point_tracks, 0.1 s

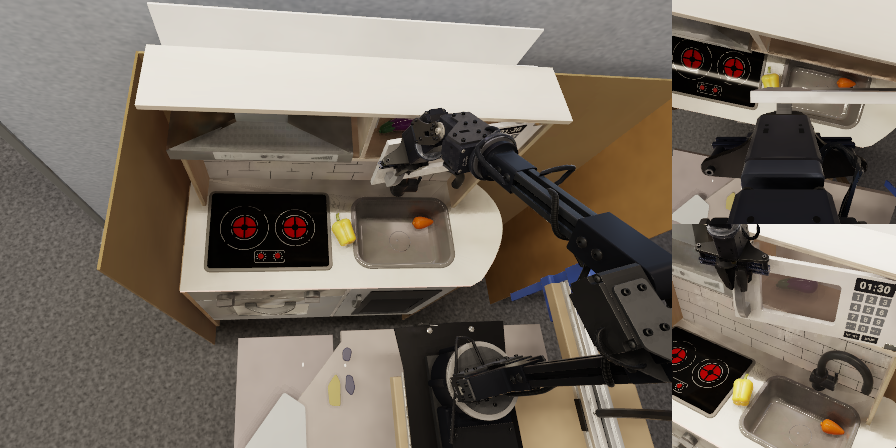R 104 -88 609, -19 13 97, 96 -20 21, 12. Camera 890, 12 -38 -92
0: (439.6, 139.8, 0.492)
1: (395.0, 167.7, 0.606)
2: (414.7, 164.1, 0.612)

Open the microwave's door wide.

0: (468.3, 171.9, 0.480)
1: (417.9, 195.7, 0.593)
2: (429.0, 190.9, 0.598)
